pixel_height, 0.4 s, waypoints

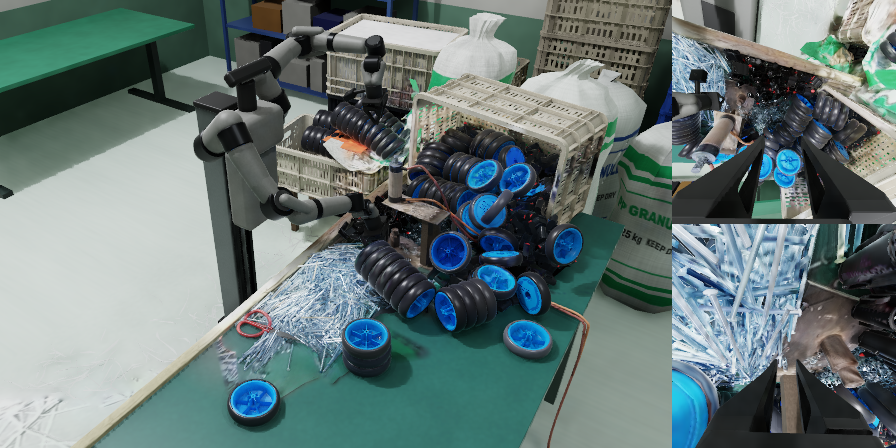R 165 1221 1653, 37 93 -1, 32 -12 94, 23. L 146 863 1916, 17 98 9, 32 -14 94, 44. Camera 1287, 0 56 83, 100 0 0

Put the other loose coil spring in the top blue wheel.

R402253046500502498501 L378118424500500500501
